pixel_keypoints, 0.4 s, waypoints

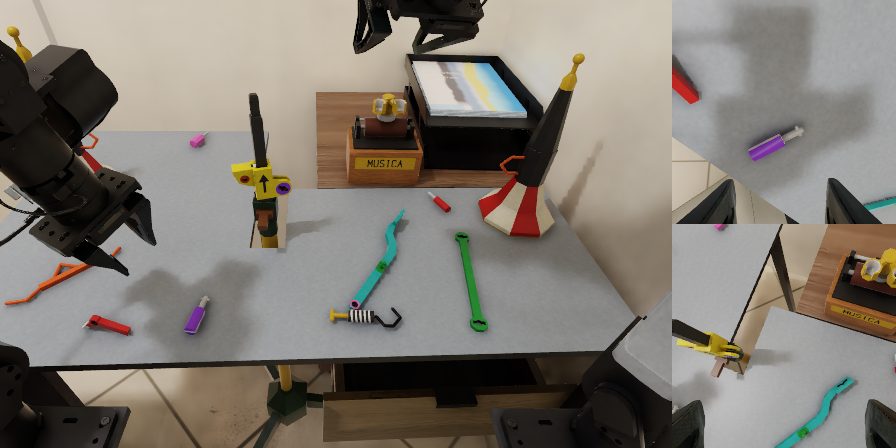R 63 -210 465, -37 21 90, 90 -15 40, 78. L -248 35 491, 20 62 76, 49 -73 47, 45. Camera 465, 3 -75 -66

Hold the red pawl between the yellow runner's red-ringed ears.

R621121500515226498591231502 L217466494277559484247615452
